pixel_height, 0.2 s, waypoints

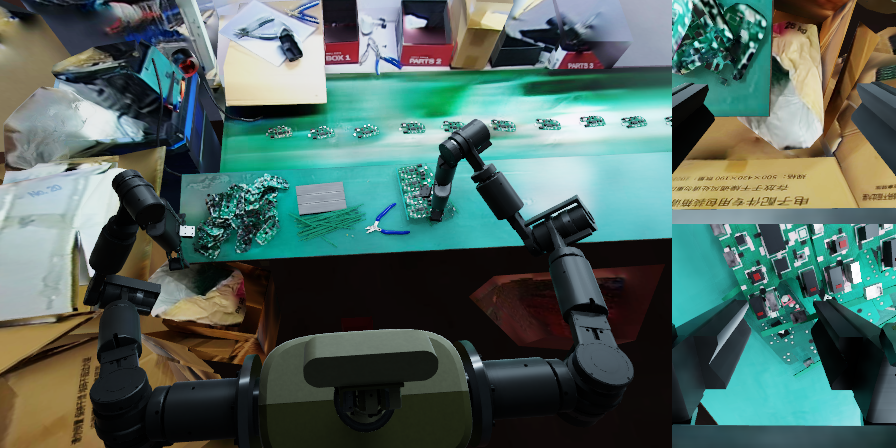R 301 1138 541, 13 99 6, 19 -8 98, 39. L -401 1063 380, 2 100 -6, 12 -6 -99, 78. Camera 1184, 0 92 40, 100 0 0

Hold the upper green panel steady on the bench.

R434205056503487508494 L186251120500500500500
